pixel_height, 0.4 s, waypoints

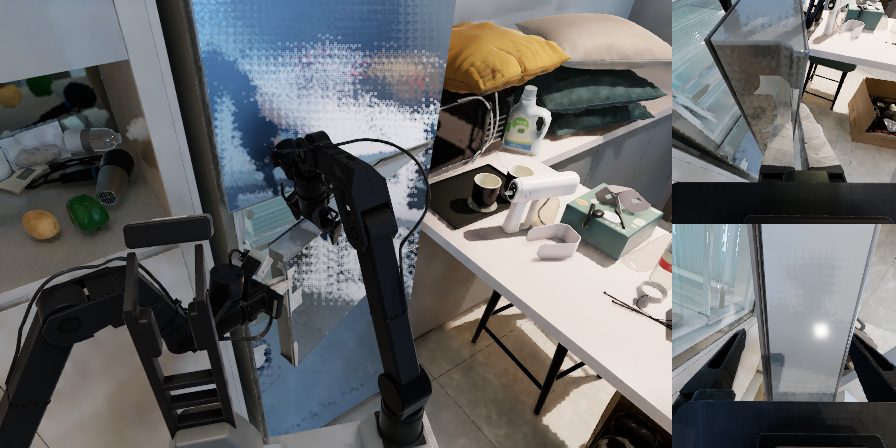R -45 677 813, 3 95 30, 77 17 -62, 100. L -105 711 681, 57 27 78, 81 0 -59, 9. Camera 709, 0 63 77, 100 0 0

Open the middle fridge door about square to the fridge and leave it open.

R313216066510501511501 L260266000500512500493
